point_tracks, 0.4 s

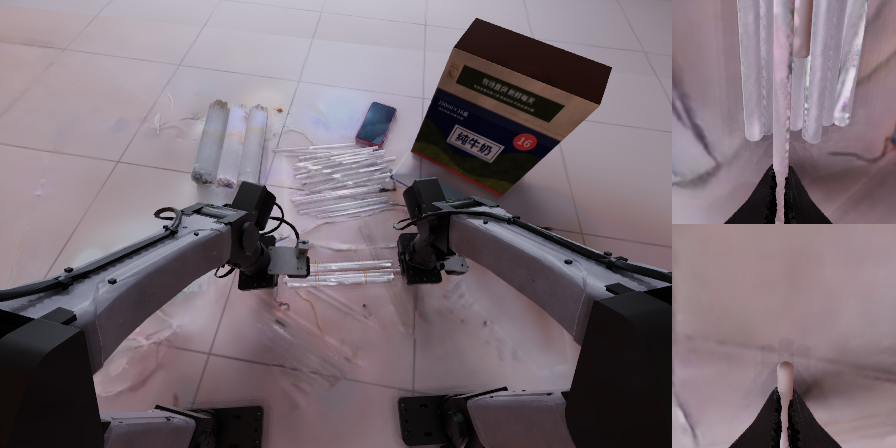R 158 102 592, -3 44 90, 6 90 -44, 6. L -140 107 579, 9 42 90, 6 90 -43, 6. Camera 590, 3 -42 -91
0: (425.7, 251.3, 0.484)
1: (406.5, 264.5, 0.597)
2: (408.5, 275.8, 0.586)
10: (250.4, 256.1, 0.471)
11: (271.0, 279.5, 0.573)
12: (271.5, 267.7, 0.584)

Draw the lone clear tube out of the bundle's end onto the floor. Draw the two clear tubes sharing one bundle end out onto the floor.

0: (437.6, 250.0, 0.470)
1: (415.9, 264.8, 0.582)
2: (417.8, 273.8, 0.573)
10: (237.5, 255.1, 0.453)
11: (261.4, 277.7, 0.557)
12: (261.9, 268.4, 0.565)
